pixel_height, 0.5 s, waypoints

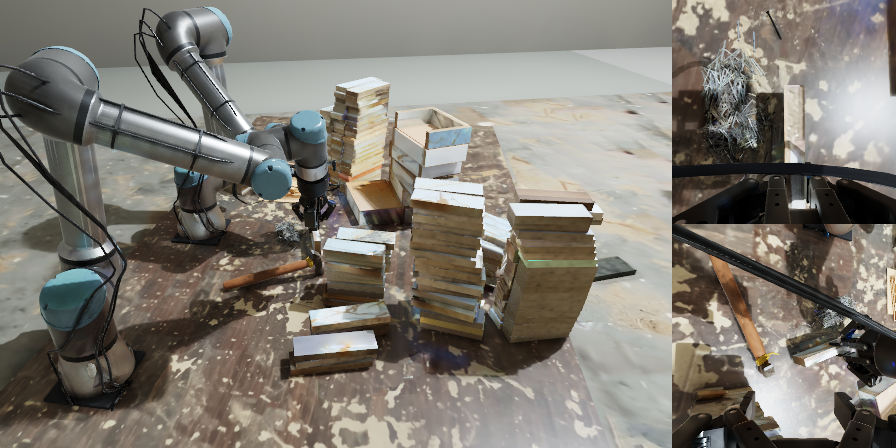R -51 620 1091, 2 92 38, 13 -38 92, 79. L -67 764 1274, -1 100 -1, 99 1 13, 19. Camera 819, 0 51 86, 100 0 0

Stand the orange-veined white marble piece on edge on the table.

R319222200479505503499 L314231043501501499485
